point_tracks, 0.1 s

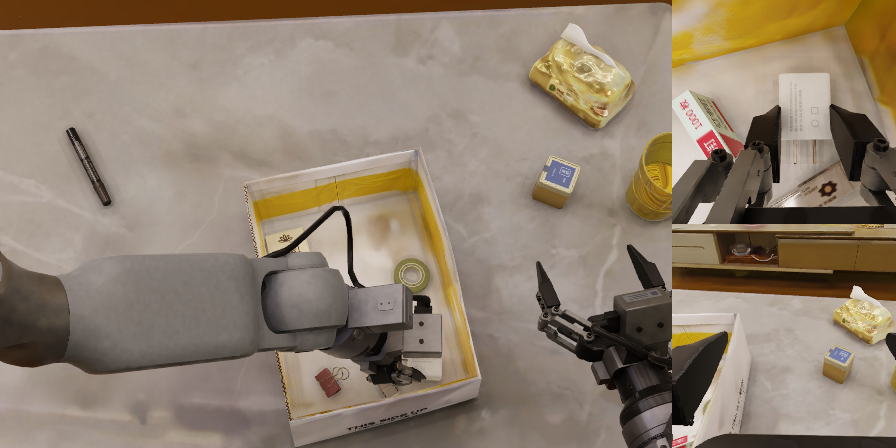R 258 32 873, -19 -76 62, 98 -17 10, 98. L 107 178 1059, 50 36 79, -3 92 -40, 33. Camera 1064, 0 -40 -92
0: (630.0, 353.5, 0.799)
1: (528.7, 264.5, 0.868)
2: (636.6, 245.1, 0.879)
10: (376.9, 341.0, 0.964)
11: (420.7, 384.8, 1.049)
12: (420.1, 344.0, 1.070)

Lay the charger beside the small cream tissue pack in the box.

10: (378.6, 343.0, 0.964)
11: (422.2, 380.8, 1.052)
12: (421.7, 351.7, 1.067)
